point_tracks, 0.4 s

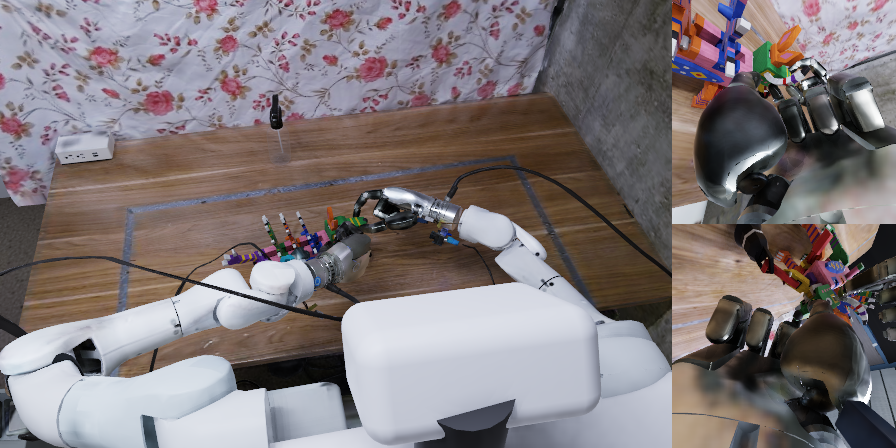R 52 -4 1171, -88 46 7, 34 74 -58, 20, tips 3 -156 237, 3 -186 239, 9 -149 145, 31 -152 139, 49 -153 126. L 3 40 1135, -22 -37 90, 95 -28 12, 16, tips -30 158 224, -29 182 220, -17 158 128, 3 162 122, 21 171 111. Camera 1060, 0 -62 -78
0: (408.9, 196.2, 1.163)
1: (356.4, 215.3, 1.183)
2: (363.3, 228.9, 1.160)
3: (0.003, -0.156, 0.237)
4: (0.003, -0.186, 0.239)
5: (0.009, -0.149, 0.145)
6: (0.031, -0.152, 0.139)
7: (0.049, -0.153, 0.126)
10: (351.4, 268.4, 1.027)
11: (345.4, 240.7, 1.138)
12: (329.0, 245.5, 1.133)
13: (-0.030, 0.158, 0.224)
14: (-0.029, 0.182, 0.220)
15: (-0.017, 0.158, 0.128)
16: (0.003, 0.162, 0.122)
17: (0.021, 0.171, 0.111)

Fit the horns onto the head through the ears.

0: (408.9, 196.1, 1.163)
1: (358.1, 218.6, 1.177)
2: (361.5, 225.4, 1.165)
4: (0.003, -0.186, 0.238)
10: (350.1, 249.9, 1.002)
11: (348.2, 235.6, 1.121)
12: (330.3, 241.2, 1.117)
13: (-0.030, 0.158, 0.223)
